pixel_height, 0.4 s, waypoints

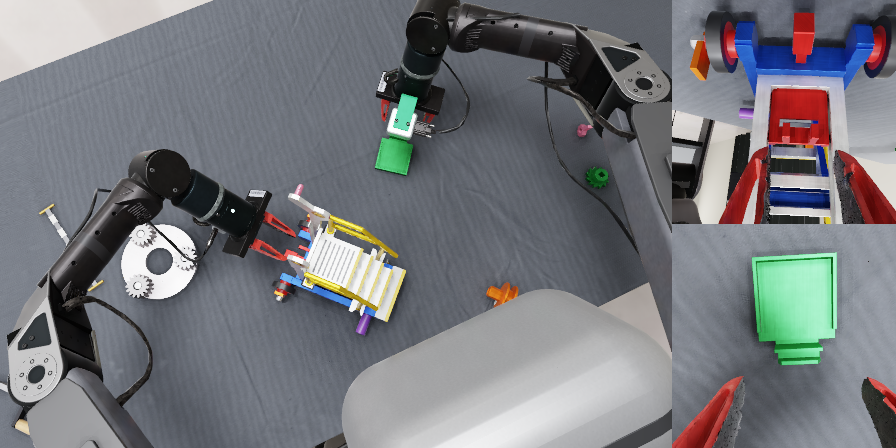R 124 849 403, -6 98 -19, -96 -1 29, 65. L -86 807 162, 65 71 -26, 37 1 93, 31. Camera 923, 0 97 23, 100 0 0

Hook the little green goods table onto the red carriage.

R403121067500499499501 L284243116501500500499
